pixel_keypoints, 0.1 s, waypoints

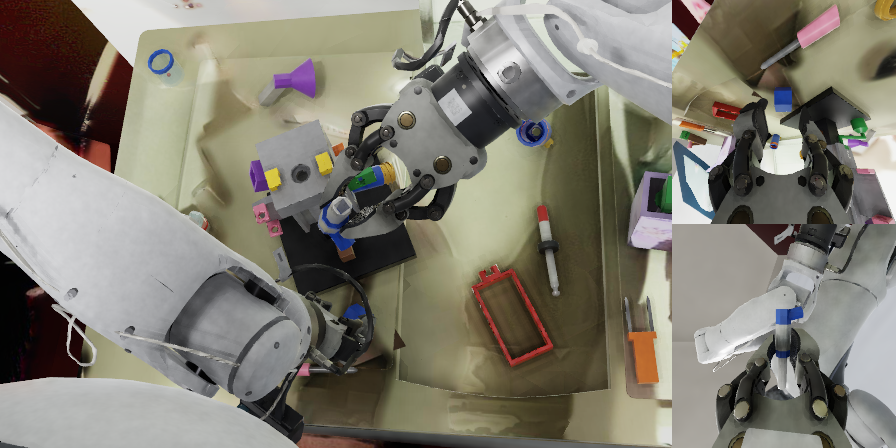R 3 -8 549, -72 58 38, 63 78 1, 19. L 6 112 821, 38 10 92, -79 -49 38, 39. Camera 847, -23 -33 -92

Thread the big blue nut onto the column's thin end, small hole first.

R639318500506456506523487506 L462652496479624500531670495
